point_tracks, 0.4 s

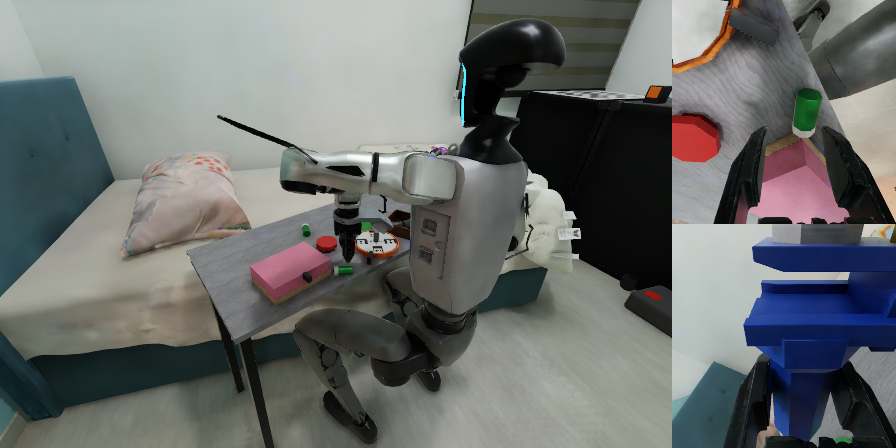R 224 -164 896, -31 -55 78, 43 65 63, 40. L 26 72 723, -2 87 49, 9 49 -87, 43. Camera 563, 0 -87 -49
0: (431.0, 188.3, 0.803)
1: (406.1, 163.1, 0.877)
2: (411.4, 177.9, 0.915)
10: (348.4, 209.8, 0.664)
11: (347.9, 260.8, 0.696)
12: (344.9, 246.1, 0.751)

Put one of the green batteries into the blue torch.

0: (430.9, 188.4, 0.803)
1: (407.8, 168.3, 0.890)
2: (409.6, 173.2, 0.902)
10: (349.6, 213.1, 0.659)
11: (349.7, 264.4, 0.690)
12: (347.1, 249.7, 0.744)
